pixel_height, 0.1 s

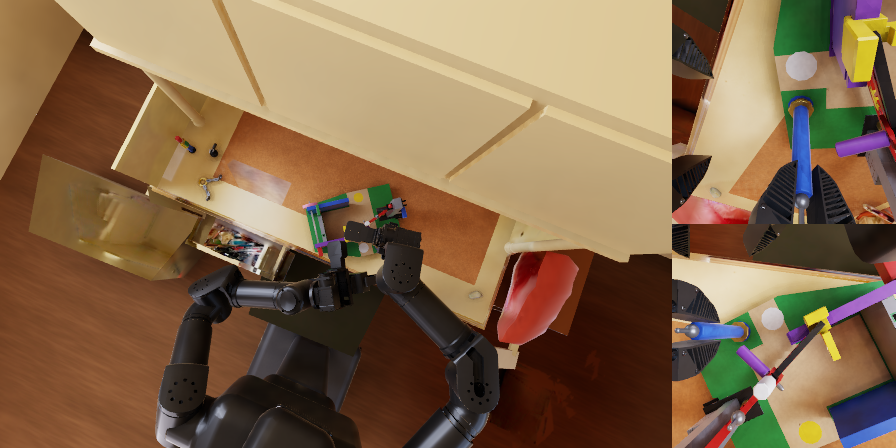R 148 993 56, 0 100 0, 23 0 97, 16. L 130 1038 -42, 63 76 13, 76 -65 9, 70. Camera 1126, 0 99 12, 100 0 0

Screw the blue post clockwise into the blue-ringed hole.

R384244133500500500540 L377276088500500500501
